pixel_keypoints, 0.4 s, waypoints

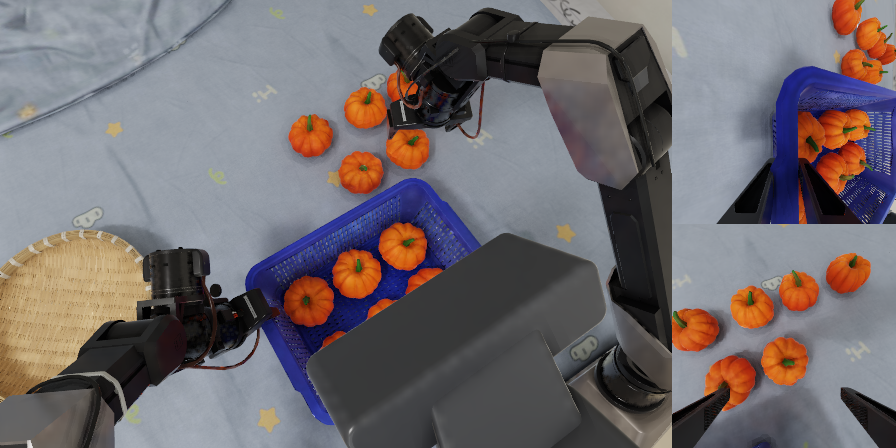R 141 -157 732, -3 18 98, 99 -14 6, 94. L -102 138 652, 47 6 88, 72 -60 -35, 17. Camera 747, 0 -37 -93

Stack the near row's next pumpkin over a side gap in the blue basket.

R599313540548369533615355533 L374657500436633505428644496
